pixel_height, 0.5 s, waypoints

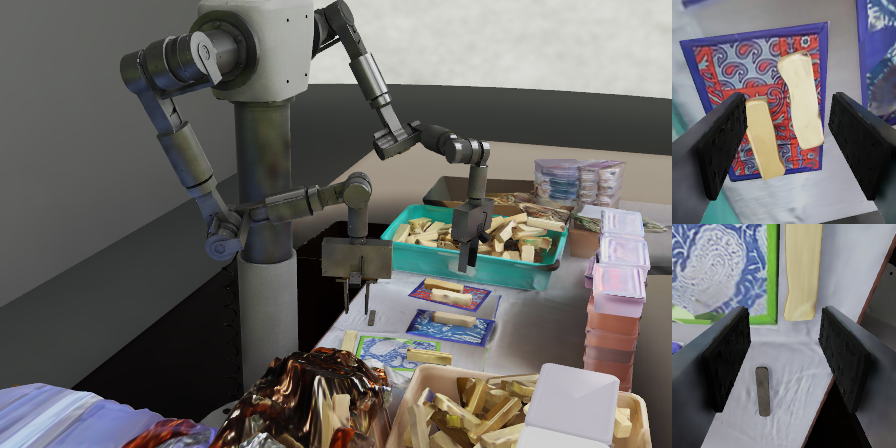R 51 818 1643, 0 100 0, -99 0 12, 40. L 356 801 1871, -6 100 -4, -57 -7 -82, 48. Base. Camera 910, 0 34 94, 100 0 0

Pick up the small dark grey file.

R370313033501501500498 L467265109500500500499 B500500500
